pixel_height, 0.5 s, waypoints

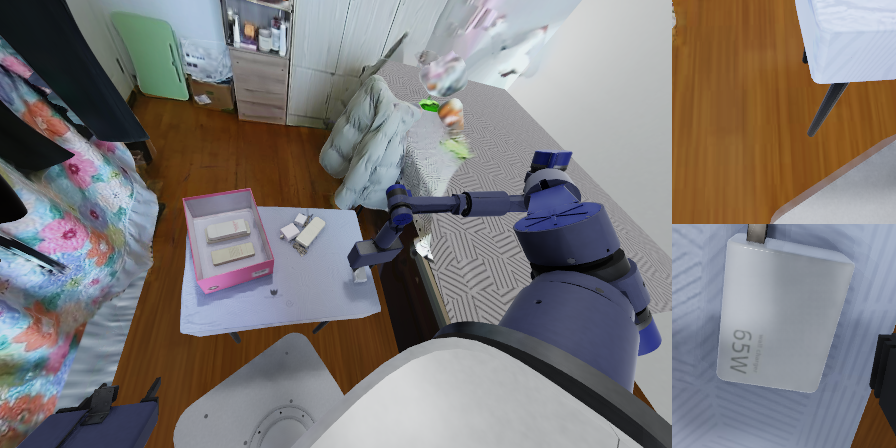R 272 680 316, 1 100 -4, 95 0 30, 57. L -250 628 -15, -6 77 63, 99 -1 10, 82. Base. Head -40 62. Camera 746, 21 80 56, 97 -25 0

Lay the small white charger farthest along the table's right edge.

R328234055509439511501 L129389117500500500500 B500500500 E500500
